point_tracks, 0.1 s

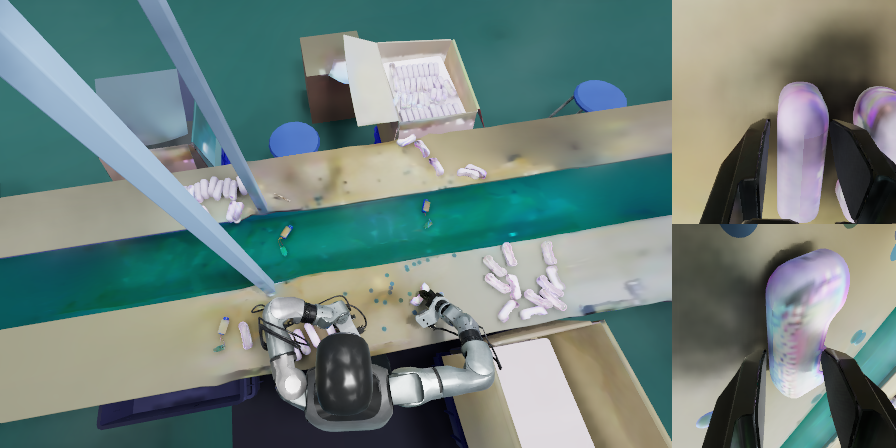R 318 256 1072, -25 -13 96, -65 -71 -27, 29. L 24 349 1044, 9 51 86, -87 46 -19, 34. Camera 1117, -2 -40 -92
0: (444.2, 308.5, 0.957)
1: (428.1, 299.5, 1.078)
2: (420.3, 290.8, 1.065)
10: (340.2, 315.0, 0.941)
11: (336.0, 327.6, 1.039)
12: (349.4, 319.5, 1.049)

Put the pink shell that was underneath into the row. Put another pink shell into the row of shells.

0: (443.2, 305.2, 0.926)
1: (426.3, 297.8, 1.046)
2: (420.5, 289.8, 1.039)
10: (339.9, 314.7, 0.924)
11: (334.6, 328.2, 1.021)
12: (349.9, 318.9, 1.033)
